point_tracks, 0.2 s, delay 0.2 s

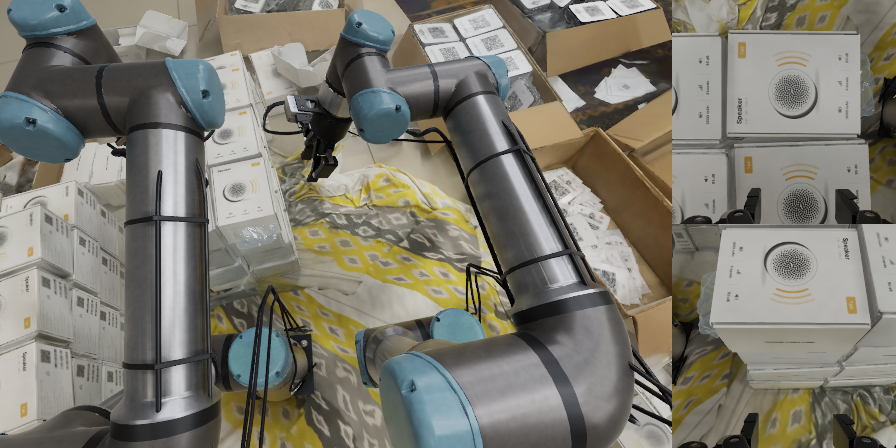R -56 -121 762, -34 52 79, -24 -86 46, 56. L -303 -95 673, 6 46 89, 25 85 -46, 56. Camera 973, -2 -46 -89
0: (328.0, 125.9, 0.668)
1: (313.7, 181.5, 0.745)
2: (306.2, 153.5, 0.780)
10: (140.3, 128.9, 0.567)
11: (175.7, 189.6, 0.656)
12: (174.1, 157.6, 0.691)

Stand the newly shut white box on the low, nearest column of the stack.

0: (335.7, 115.4, 0.647)
1: (320.1, 173.8, 0.724)
2: (312.1, 145.1, 0.758)
10: (140.4, 128.9, 0.567)
11: (175.7, 189.6, 0.656)
12: (174.1, 157.6, 0.691)
